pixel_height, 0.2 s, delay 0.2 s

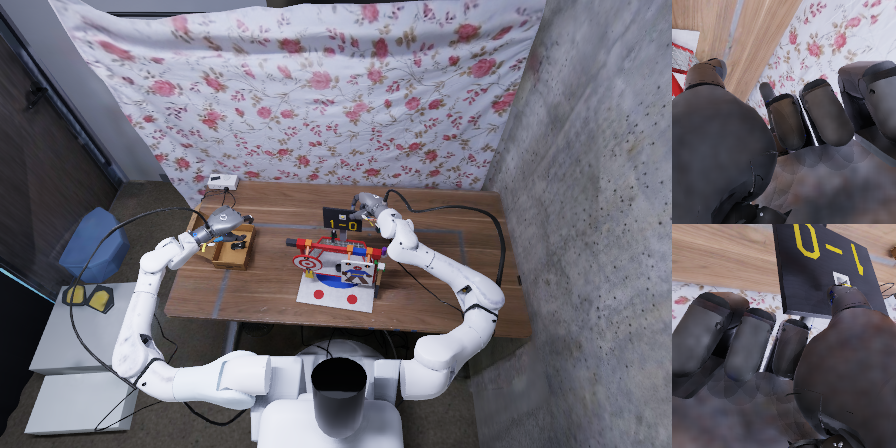R 44 1098 803, -49 86 11, -28 -4 -96, 19, tips -38 -146 234, -37 -173 233, -13 -139 139, 5 -144 129, 24 -149 124. L -341 1106 739, 17 90 39, 36 -43 83, 41, tips -59 143 226, -58 192 226, -25 148 130, -6 152 122, 13 163 111. Camera 1426, -1 82 57, 100 1 0

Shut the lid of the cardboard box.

R354211343500500500504 L242233315498495494503t500501500i500500500m500500500
